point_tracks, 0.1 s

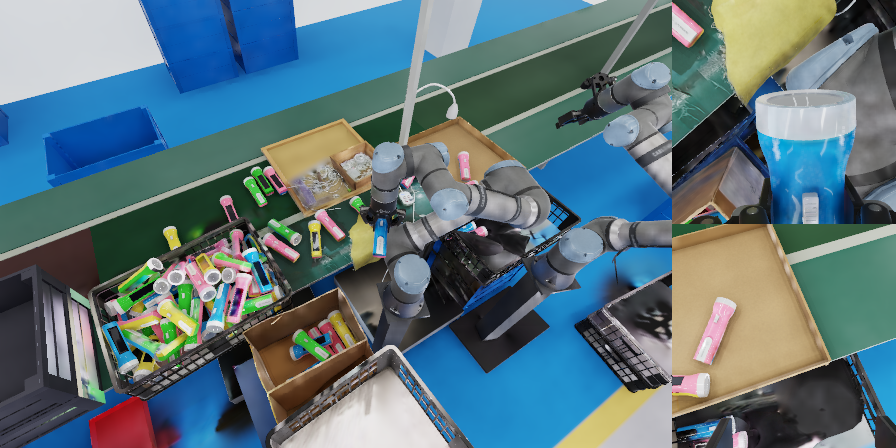R 843 -362 1216, -7 14 99, 98 -17 10, 87. L 145 13 1073, 6 60 80, 99 9 -13, 42. Camera 1186, 0 -59 -81
0: (595.4, 108.7, 1.097)
1: (554.2, 126.6, 1.210)
2: (581.1, 122.6, 1.221)
10: (383.4, 204.1, 0.977)
11: (390.9, 228.9, 1.069)
12: (371.6, 227.2, 1.078)

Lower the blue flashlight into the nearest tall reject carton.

10: (383.5, 209.5, 0.926)
11: (384.9, 235.3, 1.019)
12: (377.9, 233.7, 1.024)
